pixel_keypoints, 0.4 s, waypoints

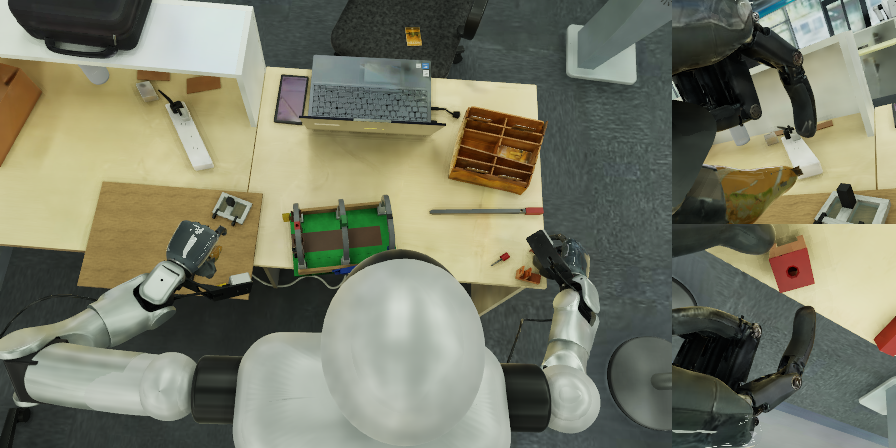R 525 65 1341, -39 -14 91, 57 -81 12, 39, tips 26 105 128, 18 150 137, 2 107 74, -19 110 78, -39 109 74. L -258 39 1188, 11 -9 99, -23 97 11, 25, tips 55 -113 114, 57 -144 129, 28 -105 67, 7 -114 72, -12 -119 68. Camera 1323, 0 -33 -94

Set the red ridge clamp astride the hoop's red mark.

R738550509695549509705525508i500500500 L368536500385542500389509500t500499500i500500500
